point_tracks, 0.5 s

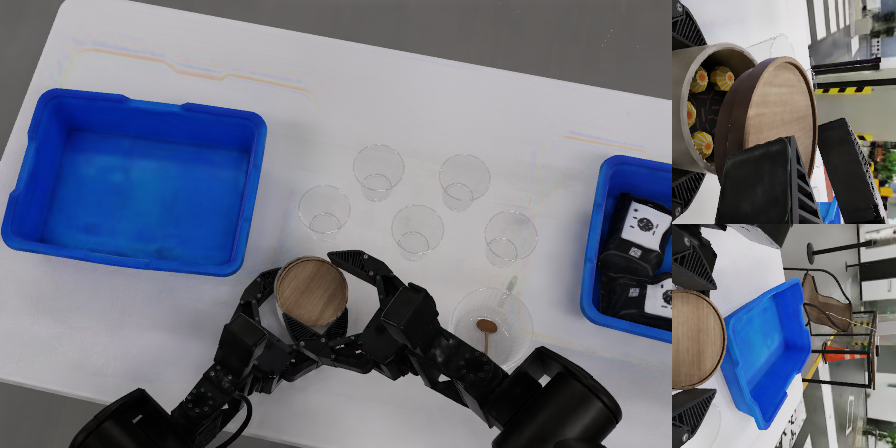R -36 74 1040, -77 -39 51, 58 -77 28, 86. L -22 86 1153, 57 -58 58, 80 57 -21, 89. Camera 1138, 0 -35 -94
0: (385.8, 331.4, 0.979)
1: (279.6, 321.5, 1.025)
2: (331.5, 251.8, 1.055)
10: (263.4, 349.1, 1.083)
11: (352.1, 313.1, 1.142)
12: (287.0, 265.2, 1.165)

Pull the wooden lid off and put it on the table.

0: (422.9, 433.3, 0.973)
1: (324.7, 404.3, 1.026)
2: (355.8, 360.1, 1.044)
10: (263.2, 348.9, 1.083)
11: (339.3, 303.5, 1.146)
12: (299.0, 274.0, 1.160)
